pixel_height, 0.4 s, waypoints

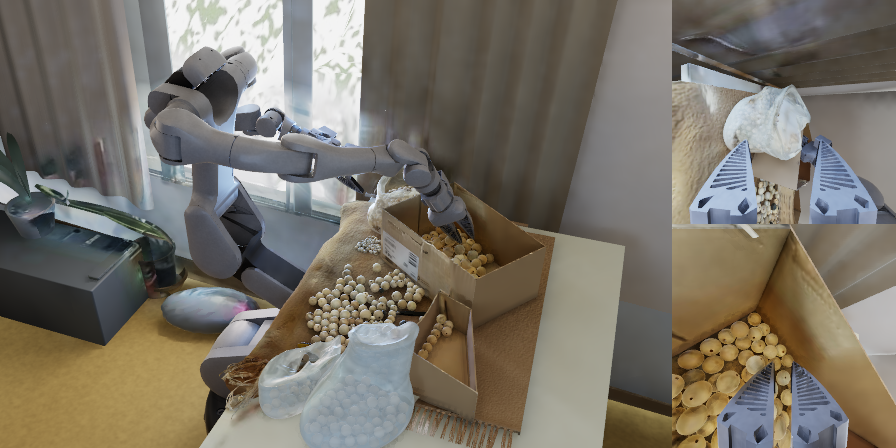R 371 1160 1632, 50 83 25, 87 -47 -15, 29. L 99 1058 1807, 88 37 -30, 34 -93 -15, 119. Camera 1232, 0 56 83, 100 0 0

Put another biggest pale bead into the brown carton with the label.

R459228108500500500502
